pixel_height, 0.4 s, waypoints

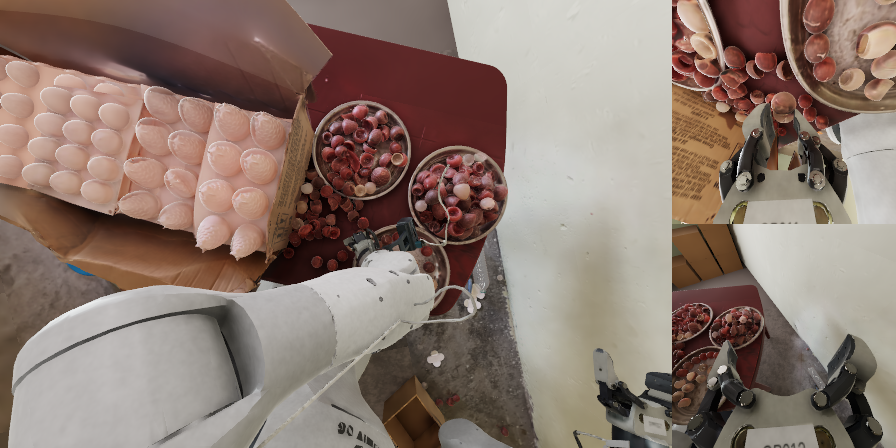R 501 407 -237, 28 29 91, 95 2 -30, 126. L 52 616 -74, -17 97 16, 34 21 -92, 26. Camera 704, 0 100 -4, 100 0 0

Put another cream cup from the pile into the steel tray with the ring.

L384275084495554488495
